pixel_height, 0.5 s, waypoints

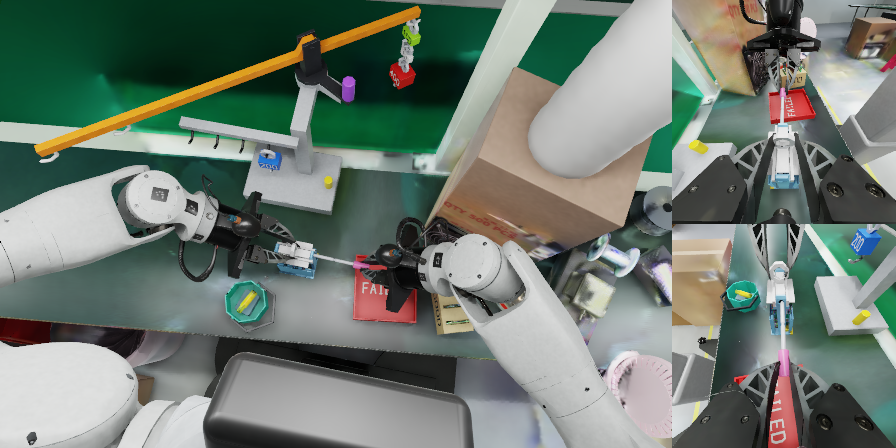R 49 804 152, -62 76 16, 26 0 97, 13. L -76 774 176, 79 60 -15, -20 2 -98, 27. Camera 907, 0 96 28, 100 0 0

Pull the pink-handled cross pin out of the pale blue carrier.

R335241032499537499487 L292250133499500500473
